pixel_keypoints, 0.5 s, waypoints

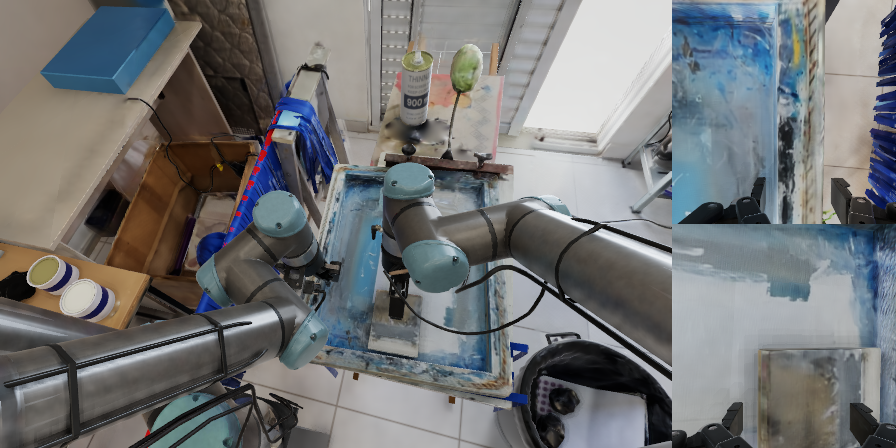R 130 158 748, 6 72 69, -22 68 -70, 87. L -47 126 816, 13 47 87, -98 -8 20, 57. Camera 775, -13 -53 -84

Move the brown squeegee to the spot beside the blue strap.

R564571525564592524558658519 L469553500465579499495585501
